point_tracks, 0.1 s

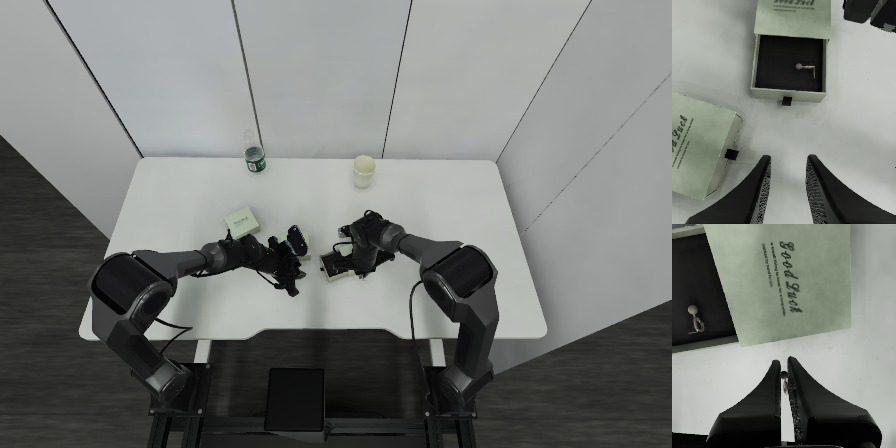R 68 129 967, -1 55 84, 98 -17 12, 4. L -97 120 947, 45 28 85, 40 78 -48, 25. Camera 941, 3 -52 -85
0: (365.1, 250.8, 0.867)
1: (357.3, 273.8, 0.966)
2: (366.3, 272.1, 0.969)
10: (270.6, 261.2, 0.845)
11: (301.7, 277.8, 0.936)
12: (295.6, 263.1, 0.957)

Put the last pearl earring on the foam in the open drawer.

0: (363.7, 246.1, 0.850)
1: (354.8, 268.4, 0.951)
2: (362.9, 268.7, 0.952)
10: (270.7, 261.2, 0.845)
11: (301.8, 278.0, 0.936)
12: (295.7, 263.2, 0.958)
